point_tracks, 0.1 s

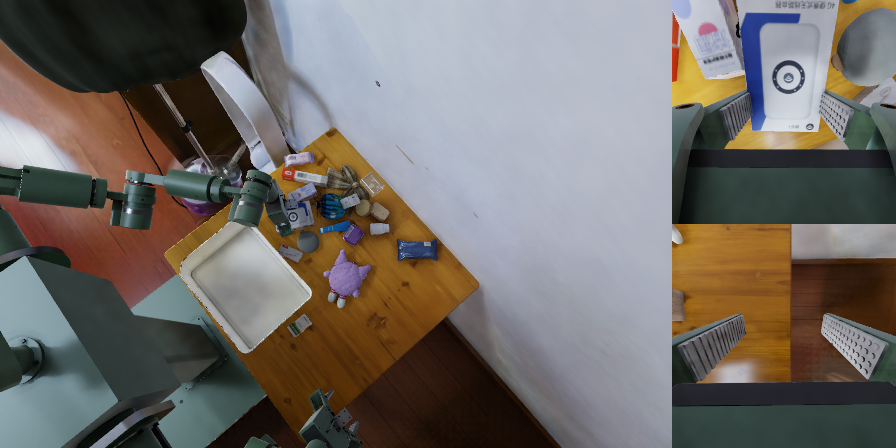R 16 456 1058, 22 7 97, 64 74 -20, 85. L -149 -12 1279, 6 26 96, 25 93 -27, 67. Camera 1239, 0 -28 -96
0: (331.1, 427.3, 0.941)
1: (328.9, 390.8, 1.068)
2: (356.3, 425.9, 1.047)
10: (278.4, 208.1, 1.163)
11: (289.5, 233.4, 1.267)
12: (283.0, 206.5, 1.290)

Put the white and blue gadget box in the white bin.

0: (331.2, 427.4, 0.941)
1: (328.9, 390.8, 1.068)
2: (356.3, 425.9, 1.047)
10: (278.1, 207.4, 1.158)
11: (288.9, 231.9, 1.263)
12: (282.9, 206.9, 1.284)
